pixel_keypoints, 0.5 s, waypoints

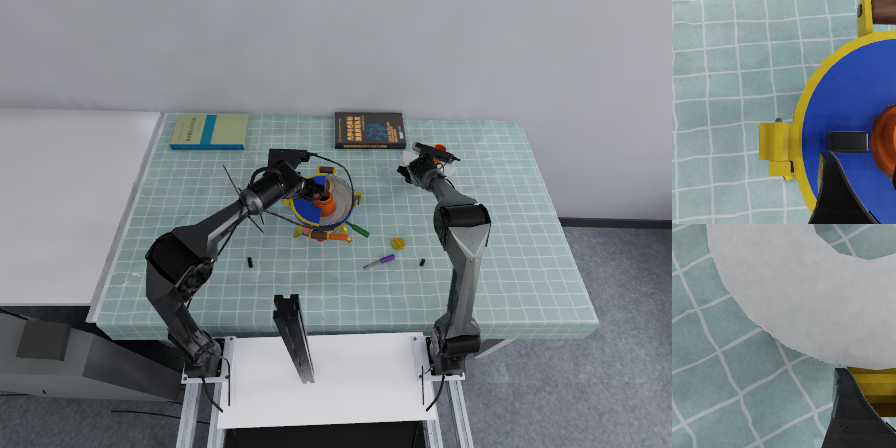R 269 -140 1144, 21 6 98, 90 38 -22, 27. L -95 -88 951, 5 3 100, 100 7 -6, 34. Camera 968, 2 -52 -85

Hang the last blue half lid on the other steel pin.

R584422495579433493585435498 L457441500476452500453450500
